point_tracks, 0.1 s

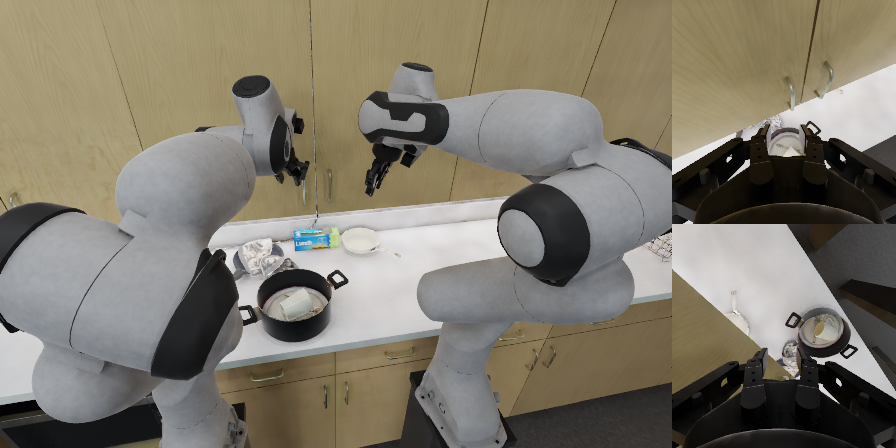R 105 -105 953, -20 68 70, -52 54 -67, 38. L -125 -120 918, 8 39 92, 97 18 -16, 38. Camera 889, 0 -85 -53
0: (387.3, 149.8, 0.869)
1: (378.6, 181.4, 0.973)
2: (369.4, 191.0, 0.934)
10: (278.4, 152.6, 0.807)
11: (299.3, 180.4, 0.913)
12: (278.6, 177.0, 0.922)

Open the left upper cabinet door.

0: (377.2, 142.9, 0.856)
1: (369.8, 173.9, 0.963)
2: (356.8, 182.0, 0.929)
10: (288.6, 150.8, 0.831)
11: (308.3, 175.5, 0.940)
12: (287.6, 174.3, 0.947)
